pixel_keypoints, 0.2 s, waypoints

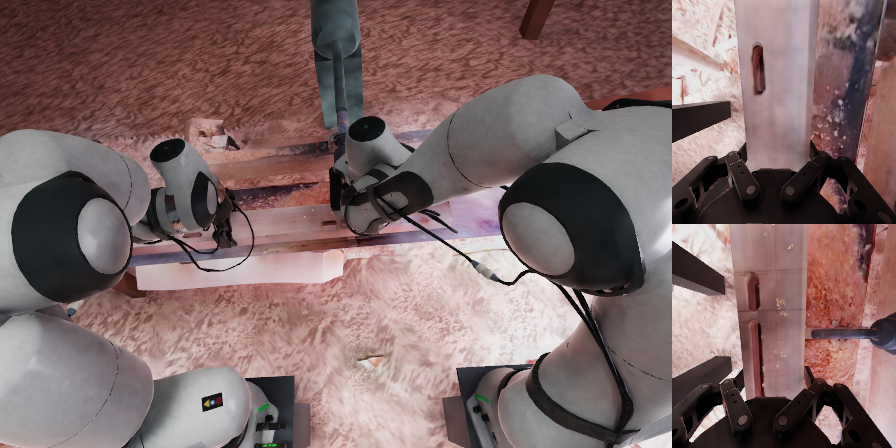R 95 -16 975, 11 45 89, -4 -89 46, 89. L -276 16 999, 12 45 89, -5 -89 46, 90. Camera 910, -9 -45 -89

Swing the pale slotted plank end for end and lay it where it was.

R535458507538519507534466506 L384479506402485505399538506
